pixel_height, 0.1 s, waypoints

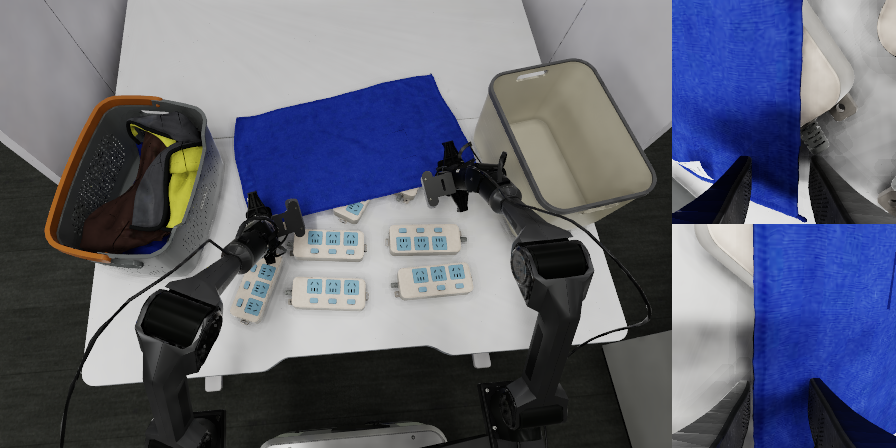R 246 968 511, -14 87 48, -24 -50 83, 34. L -187 966 389, -15 86 48, 23 50 -83, 33. Camera 1004, -2 93 37, 100 2 0

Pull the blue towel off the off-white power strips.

R443176038500500500466 L262223040500498500467
